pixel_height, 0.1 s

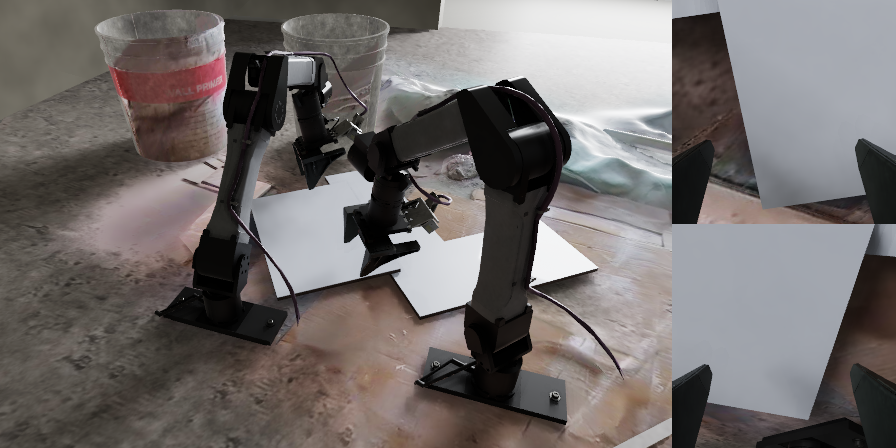R 44 592 745, -9 99 14, 32 16 -93, 87. L -63 579 1023, 21 98 -8, 25 -13 -96, 87. Camera 644, 0 57 82, 100 0 0

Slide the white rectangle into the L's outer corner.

R358257040500500501500 L309186044495500501500
